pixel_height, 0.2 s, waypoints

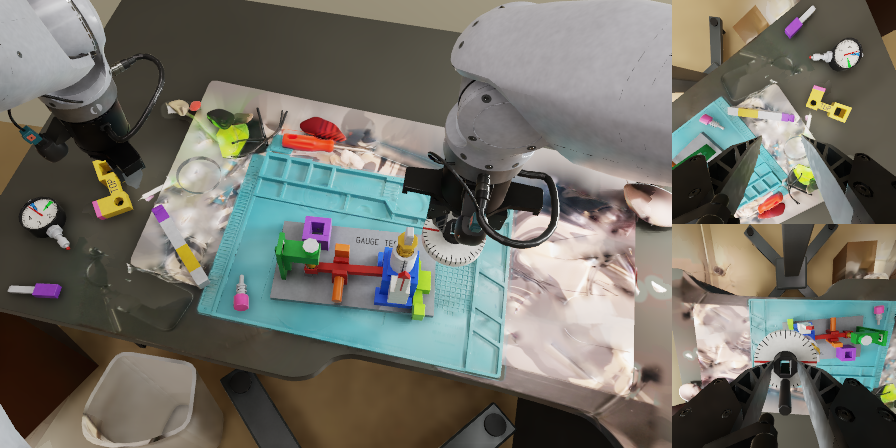R 143 555 295, 1 100 0, -98 1 21, 26. L -291 621 423, 0 100 -1, -68 1 74, 46. Camera 790, 0 88 48, 100 0 0

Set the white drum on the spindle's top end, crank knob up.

R441223233500499500474 L130171169500500500501
